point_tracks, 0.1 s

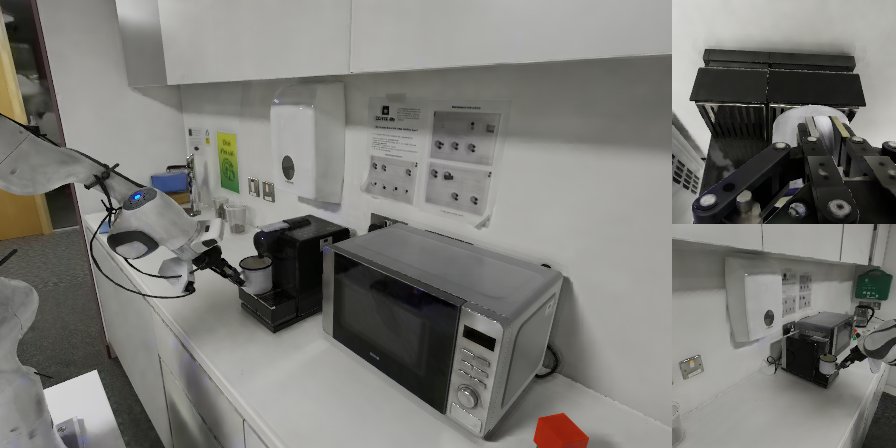R -262 154 972, 42 61 67, -72 -22 65, 14. Camera 576, 2 -95 -31
0: (208.7, 256.8, 0.891)
1: (241.5, 283.5, 0.961)
2: (234.7, 279.4, 0.983)

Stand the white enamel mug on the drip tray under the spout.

0: (208.1, 257.4, 0.892)
1: (243.9, 286.9, 0.950)
2: (230.1, 278.3, 0.994)
